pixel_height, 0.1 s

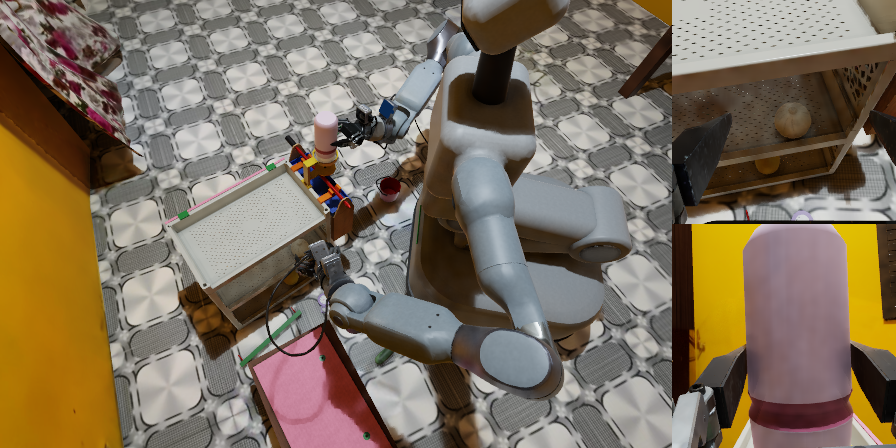R -27 790 737, -74 -39 -55, -60 0 80, 63. L -74 968 477, -37 56 74, 89 0 45, 87. Camera 1366, 0 87 50, 100 0 0

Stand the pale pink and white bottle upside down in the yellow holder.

R326138569500500500459 L310249398500500500501
